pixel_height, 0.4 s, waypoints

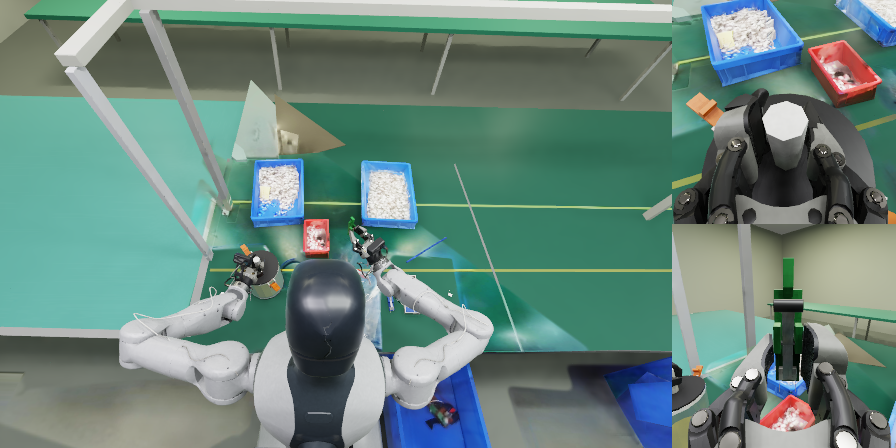R 91 984 618, -61 -41 68, 75 -3 66, 24. L -300 1186 593, 28 21 94, 96 0 -29, 27. Camera 1408, 2 84 55, 100 -2 0

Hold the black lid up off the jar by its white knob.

R354230424500500500476 L259258232500500500473
